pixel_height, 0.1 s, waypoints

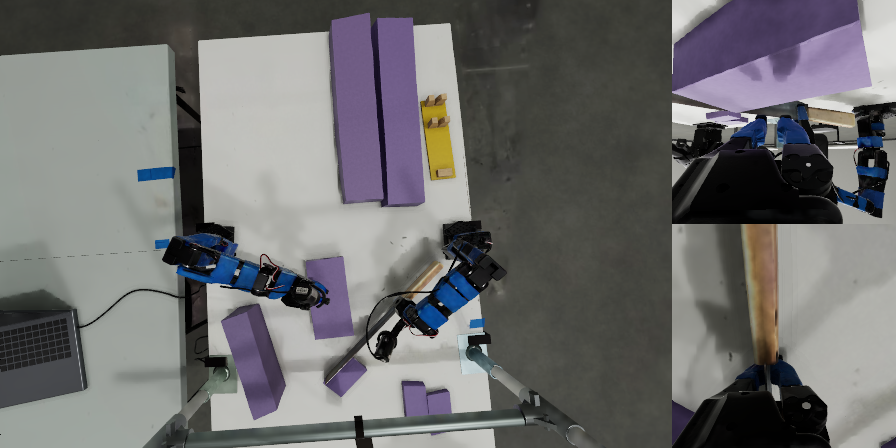R 177 683 -177, -2 100 -2, 72 0 -69, 2. L -35 607 -119, 72 63 -31, 40 0 92, 9. Camera 717, 0 100 7, 100 0 0

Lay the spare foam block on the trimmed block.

R393300033499477503498 L306317161504517508517
